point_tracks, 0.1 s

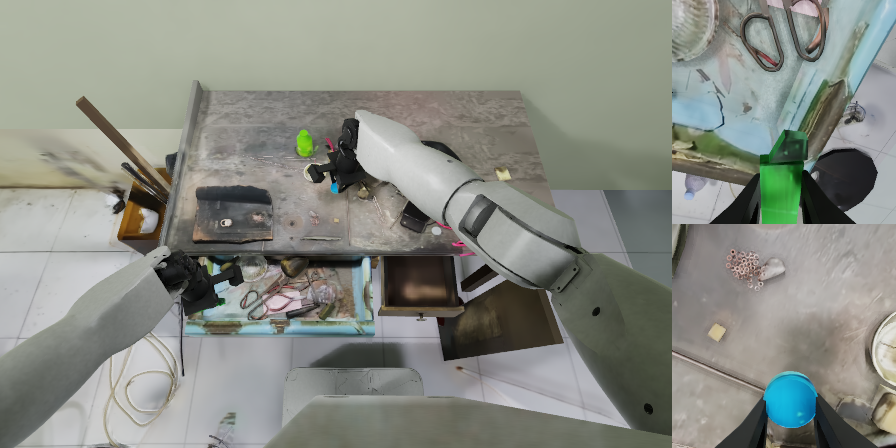R 7 -108 934, -23 50 83, -45 -82 36, 28. L -310 190 820, 4 50 87, 37 80 -47, 24. Base. Head 0 66. Camera 879, 0 -41 -91
0: (350.0, 157.3, 0.834)
1: (342.5, 192.4, 0.925)
2: (334.7, 179.1, 0.943)
10: (190.0, 284.5, 0.716)
11: (212.1, 309.2, 0.809)
12: (208.7, 292.9, 0.830)
base: (0.000, 0.000, 0.000)
head: (0.000, 1.149)

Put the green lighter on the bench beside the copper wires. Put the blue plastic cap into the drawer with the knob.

0: (348.4, 160.6, 0.822)
1: (338.0, 191.4, 0.919)
2: (334.9, 185.7, 0.926)
10: (195.0, 281.0, 0.718)
11: (214.7, 301.5, 0.818)
12: (213.2, 294.2, 0.827)
base: (0.000, 0.000, 0.003)
